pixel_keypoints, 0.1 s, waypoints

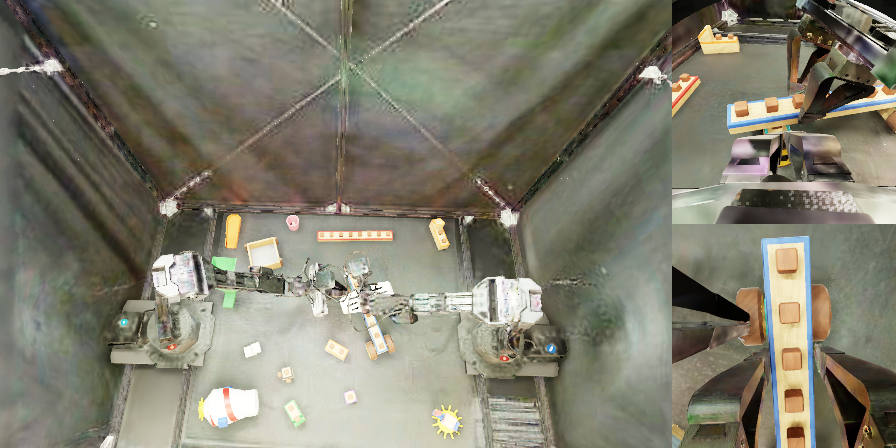R 75 216 1207, -11 6 99, 94 -32 13, 31. L 27 205 1215, 87 13 48, 10 89 -44, 0. Camera 1244, 2 -44 -90

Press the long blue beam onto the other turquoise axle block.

R533615495523608497528605494 L474597501509605501508595502
